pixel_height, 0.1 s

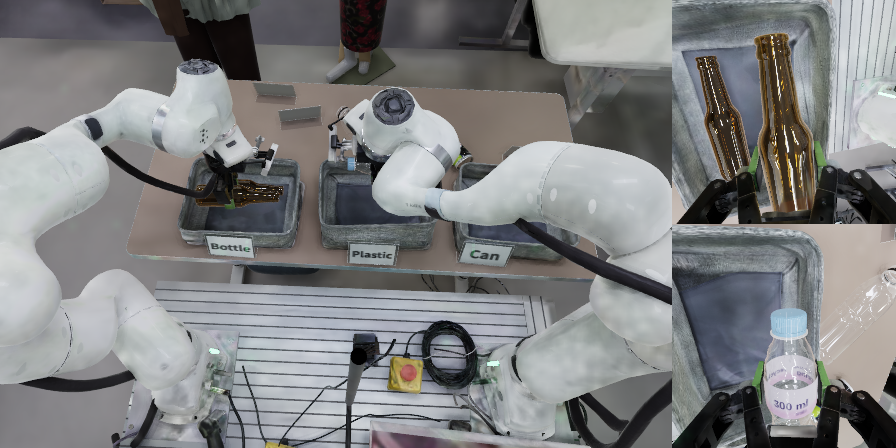R 92 889 598, 0 95 31, 1 -31 95, 54. L -250 916 528, -1 98 -21, -4 -21 -98, 54. Camera 1046, 0 90 44, 100 0 0

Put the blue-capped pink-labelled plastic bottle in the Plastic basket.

R375171131500500500474 L233200102511502500481
